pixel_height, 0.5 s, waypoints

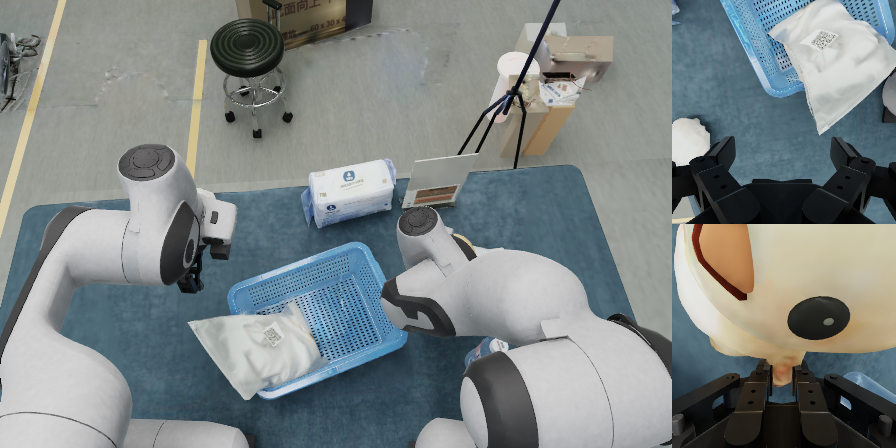R 239 1056 362, 27 96 -9, 89 -28 -36, 14. L -238 837 350, -2 100 -1, -6 -1 -100, 85. Camera 1142, 1 89 46, 100 -1 0

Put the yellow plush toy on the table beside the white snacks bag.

R435297081500500500486
